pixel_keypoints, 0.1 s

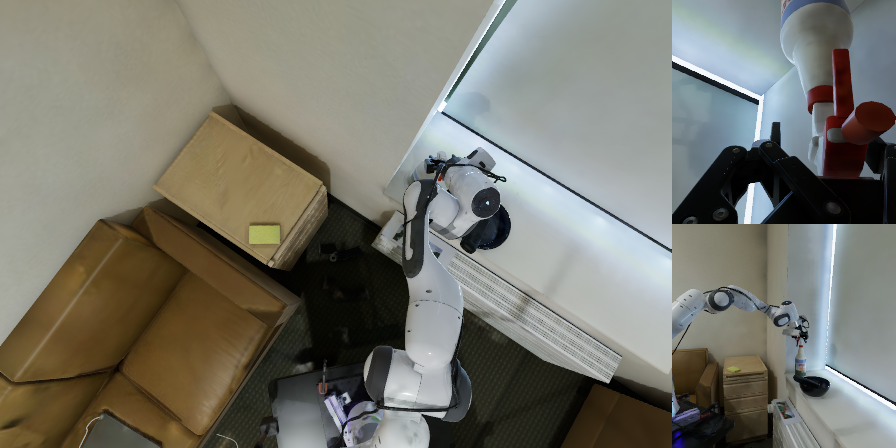R 326 -201 1103, -3 -44 90, -100 4 -1, 67. Camera 1373, 1 -16 -99

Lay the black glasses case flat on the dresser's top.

R618421497618402498593404498
